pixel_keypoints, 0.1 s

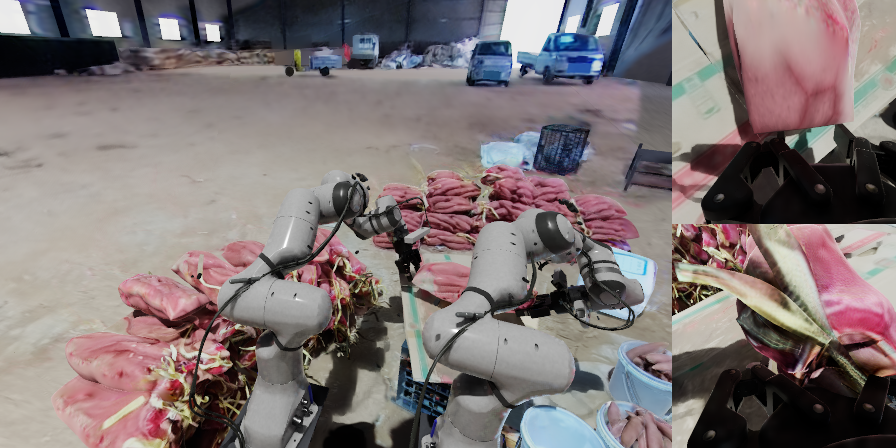R 642 301 1197, -77 30 56, 54 -16 83, 89. L 320 212 1364, 38 92 3, -69 30 -66, 62. Camera 883, 0 -89 -45

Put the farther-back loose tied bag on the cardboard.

R710612523672624519673610513 L580543495587590492597576493
